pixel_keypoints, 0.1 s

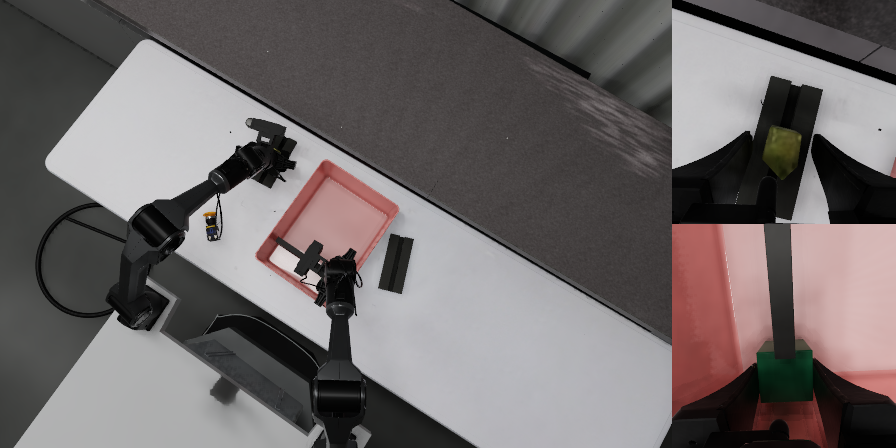R -7 137 1249, -6 13 99, 55 -82 15, 47. L -170 -188 1319, 13 -23 96, 96 28 -6, 59. Camera 1303, 0 -19 -98

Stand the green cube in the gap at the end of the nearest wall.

R500579502491594502504568501 L425403500452403500423390500
